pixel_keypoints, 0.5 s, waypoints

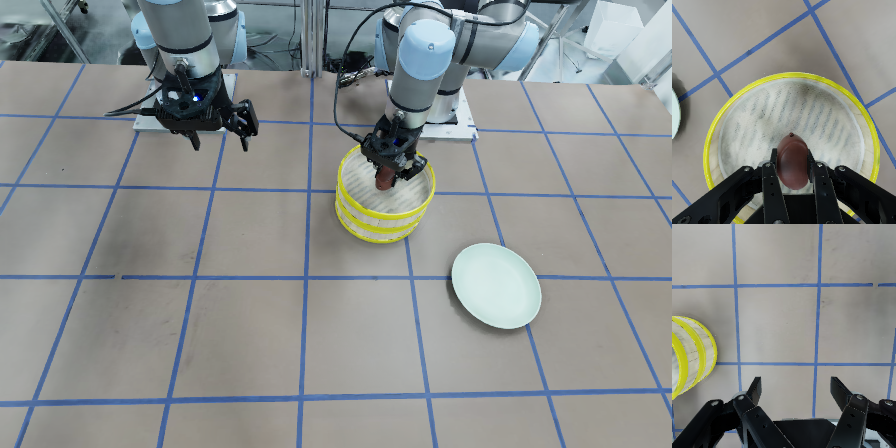R -218 -146 634, -5 50 86, -100 -1 -6, 87. L 115 -106 743, -6 50 86, -86 -47 22, 37. Camera 708, 6 -50 -87

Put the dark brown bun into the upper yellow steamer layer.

R368309502413388502360386503 L561377513533422515566446508
